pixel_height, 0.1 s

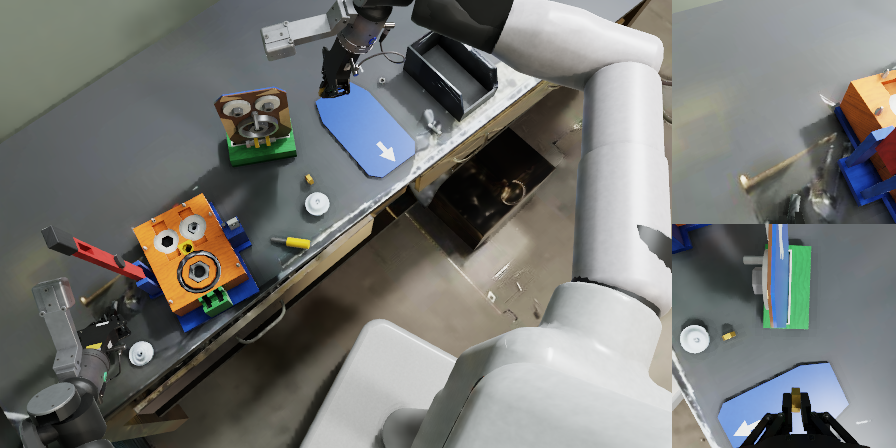R -17 806 519, -29 96 -2, -20 -4 98, 8. L -402 942 142, -17 76 62, 97 1 26, 7. Camera 965, 0 95 32, 100 0 0

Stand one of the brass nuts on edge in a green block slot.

R310112183504469494492 L109320021500491499496
